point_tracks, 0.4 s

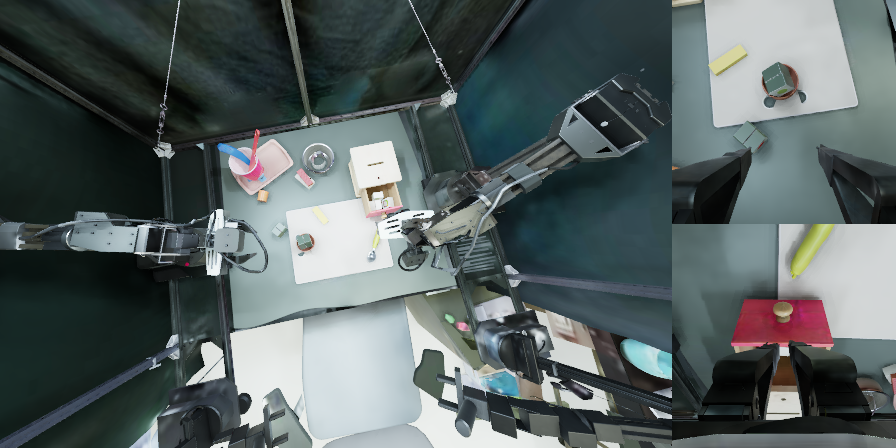R 175 -24 589, -7 -17 98, -98 21 -3, 7. L -233 53 528, 51 12 85, 3 99 -16, 53. Camera 715, 0 -16 -99
0: (409.1, 222.7, 0.471)
1: (396.0, 215.5, 0.589)
2: (387.8, 217.3, 0.589)
10: (205.9, 240.8, 0.425)
11: (252.3, 256.0, 0.522)
12: (253.4, 229.9, 0.533)

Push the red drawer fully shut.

0: (403.1, 238.9, 0.517)
1: (391.4, 223.4, 0.630)
2: (384.0, 224.7, 0.629)
10: (205.9, 240.8, 0.425)
11: (252.3, 255.9, 0.522)
12: (253.3, 230.0, 0.533)
